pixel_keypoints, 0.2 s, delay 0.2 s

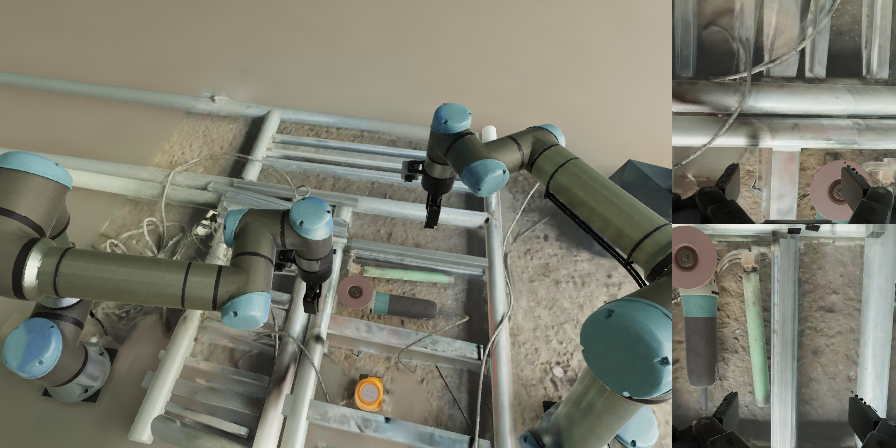R 244 -28 1065, 4 59 81, 18 -80 57, 87. L -44 165 973, 0 58 82, 17 -81 57, 81. Camera 1110, 0 -58 -82

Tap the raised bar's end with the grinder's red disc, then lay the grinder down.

R604428475594504474597451480 L479567500486577498477631502
